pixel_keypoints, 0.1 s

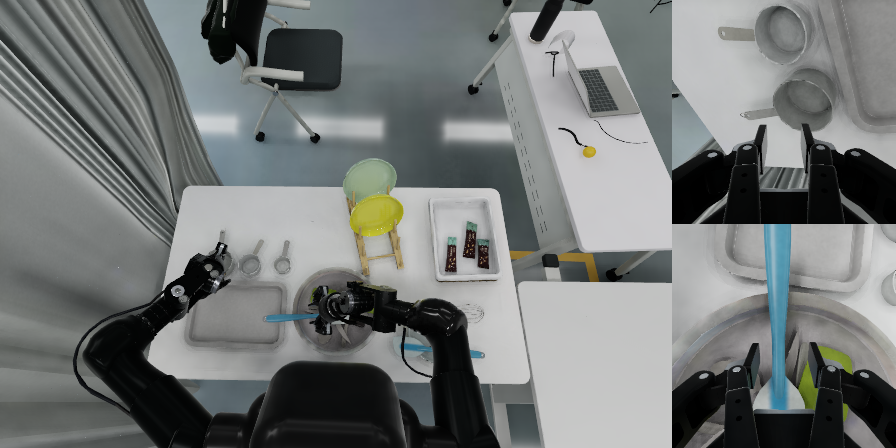R -70 272 1187, -46 32 83, -9 -94 31, 49. L -347 112 1162, -12 -5 99, -40 92 0, 30. Camera 1268, -1 -41 -91

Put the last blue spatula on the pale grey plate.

R492627511475651511474622509 L376566500382566500386547500
